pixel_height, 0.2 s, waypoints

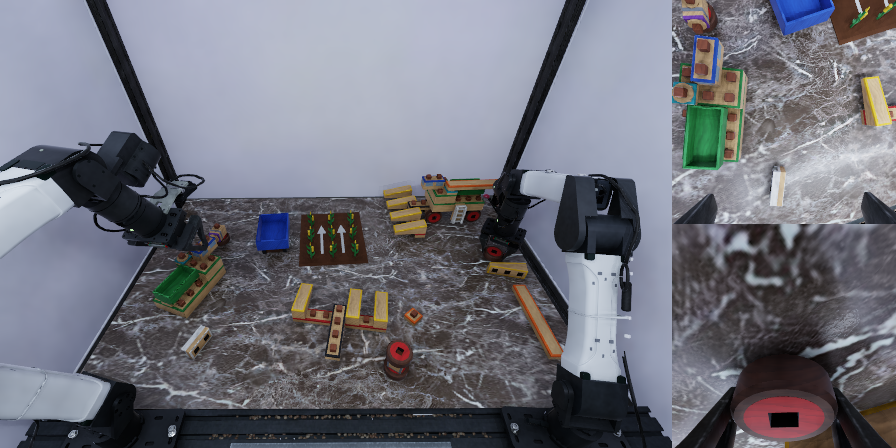R 448 643 622, 0 100 0, 81 0 -58, 51. L -305 418 437, 21 90 37, 96 -12 -25, 86. Camera 660, -1 65 76, 100 1 0

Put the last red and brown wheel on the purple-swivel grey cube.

R496242056502499500459 L210232267479497462501
